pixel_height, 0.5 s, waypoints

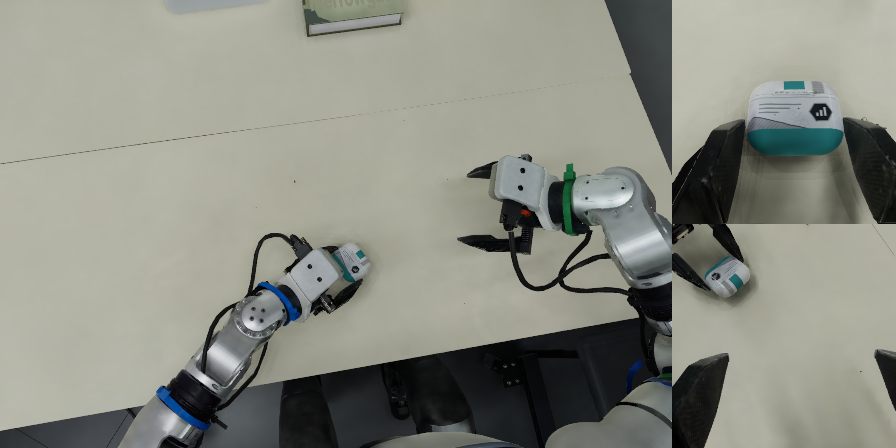R 177 615 184, -70 70 15, 21 0 98, 81. L 15 719 124, 69 52 51, 60 -1 -80, 53. Camera 747, 0 97 25, 100 0 0

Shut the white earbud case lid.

R476206129498503499501 L343268022501501501460
